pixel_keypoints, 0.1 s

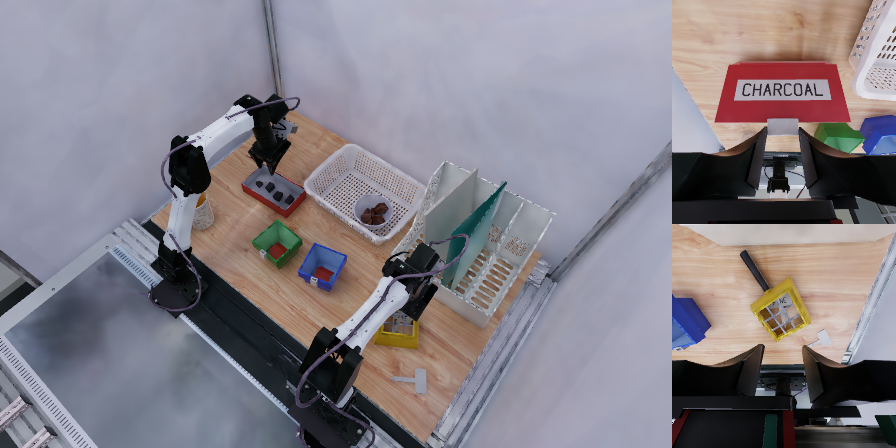R 174 215 1142, 22 30 93, 78 53 -35, 58. L -221 -185 1414, 10 43 90, 81 49 -33, 44. Camera 1235, 0 -55 -84

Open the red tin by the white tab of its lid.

R562613500553609501580637499 L419384493430422497425417487
